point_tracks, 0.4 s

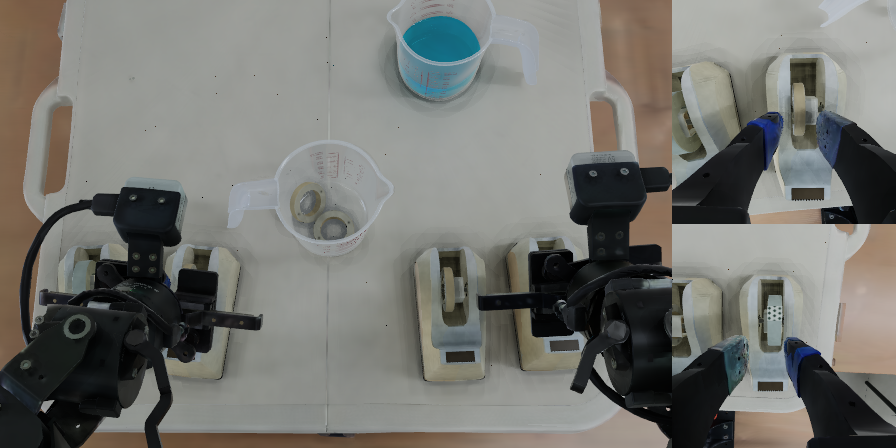R 184 38 640, 3 -14 99, 100 -6 -4, 22. L -130 51 684, 8 -15 98, 99 11 -7, 22. Camera 733, -3 -29 -96
0: (619.0, 309.5, 0.521)
1: (543.7, 274.3, 0.640)
2: (597.5, 271.0, 0.639)
10: (133.9, 324.4, 0.566)
11: (205.7, 288.3, 0.683)
12: (156.1, 282.6, 0.685)

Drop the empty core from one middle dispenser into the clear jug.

0: (620.0, 309.7, 0.518)
1: (545.1, 273.5, 0.638)
2: (599.9, 270.7, 0.636)
10: (133.6, 324.8, 0.566)
11: (192.1, 287.3, 0.684)
12: (168.8, 284.7, 0.685)
